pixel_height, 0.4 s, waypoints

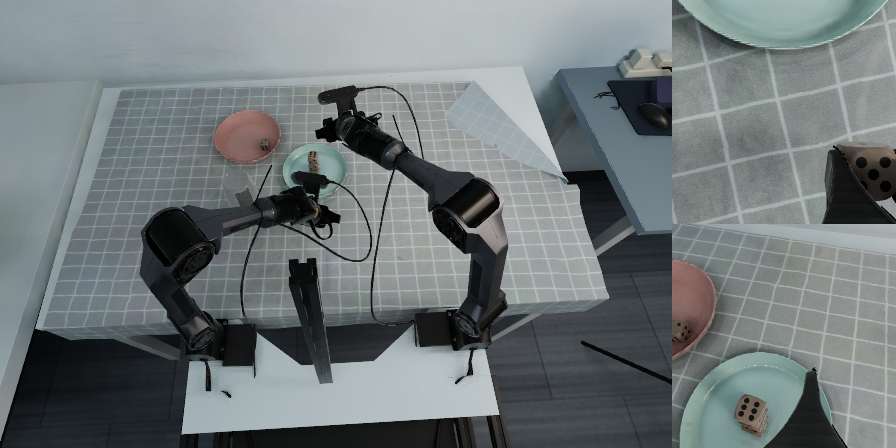R -1 746 658, -17 67 72, 97 -2 24, 49. L -70 880 471, 9 93 37, 98 -1 -21, 26. Camera 937, -2 89 46, 100 2 0

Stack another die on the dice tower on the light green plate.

R341124192500500500501 L315217056501500501474
